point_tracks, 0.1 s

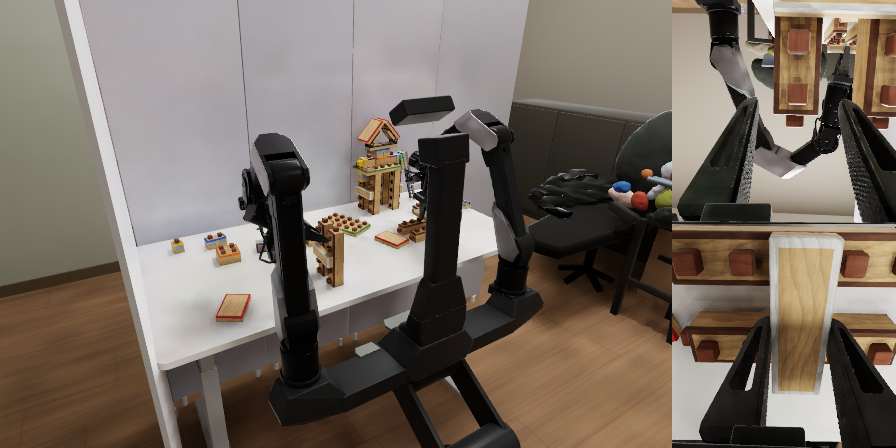R 306 -32 1399, -7 85 52, 87 -20 44, 31. L -40 29 1046, 77 31 56, -45 -35 82, 51. Camera 613, 0 -91 -41
0: (433.4, 182.5, 1.337)
1: (420.7, 216.0, 1.388)
2: (432.4, 213.2, 1.410)
10: (280.2, 220.7, 0.980)
11: (314.6, 230.5, 1.075)
12: (326.4, 241.0, 1.017)

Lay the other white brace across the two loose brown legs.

0: (433.6, 183.8, 1.335)
1: (424.5, 216.5, 1.393)
2: (429.1, 215.3, 1.402)
10: (280.2, 220.8, 0.980)
11: (314.6, 230.5, 1.076)
12: (326.4, 241.1, 1.017)
